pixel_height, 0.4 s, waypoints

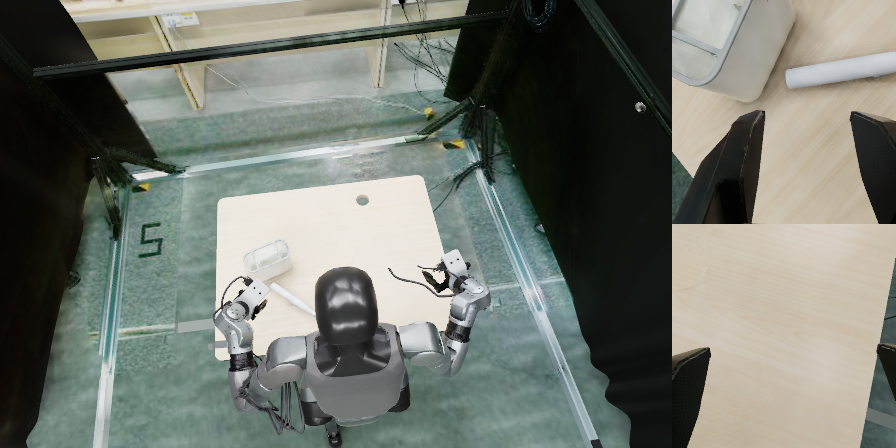R 267 1051 405, -38 60 70, 89 2 46, 82. L -249 1090 333, 25 77 59, 74 24 -63, 41. Camera 1263, -2 89 46, 100 2 0

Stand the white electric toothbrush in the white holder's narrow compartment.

L272297148489541539499
